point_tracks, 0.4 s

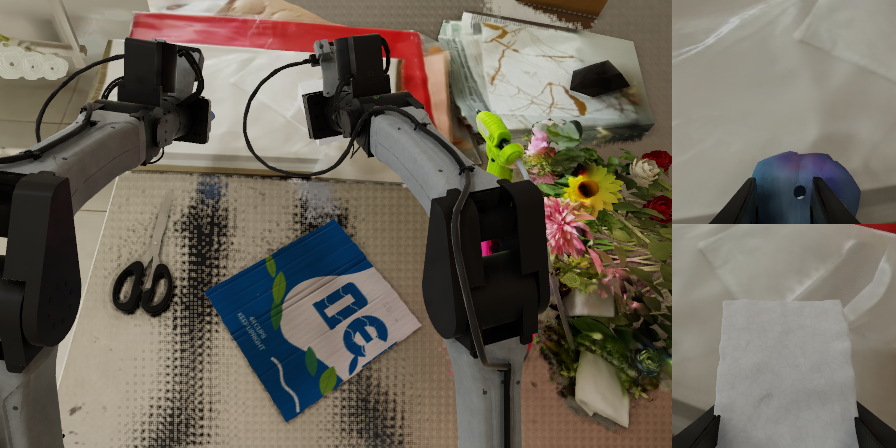R -20 -188 821, -33 -25 91, 93 -25 27, 50. L -232 -177 799, 2 -28 96, 99 14 2, 27. Camera 714, 9 -53 -84
0: (350.2, 113.1, 0.712)
1: (303.6, 113.5, 0.811)
2: (343.8, 105.4, 0.831)
10: (164.4, 119.3, 0.684)
11: (205.1, 115.3, 0.799)
12: (175.8, 111.2, 0.798)

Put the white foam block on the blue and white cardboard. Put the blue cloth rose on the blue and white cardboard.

0: (352.0, 108.9, 0.699)
1: (305.3, 108.6, 0.798)
2: (344.1, 100.8, 0.816)
10: (163.6, 115.1, 0.671)
11: (203.8, 109.3, 0.786)
12: (176.6, 105.6, 0.785)
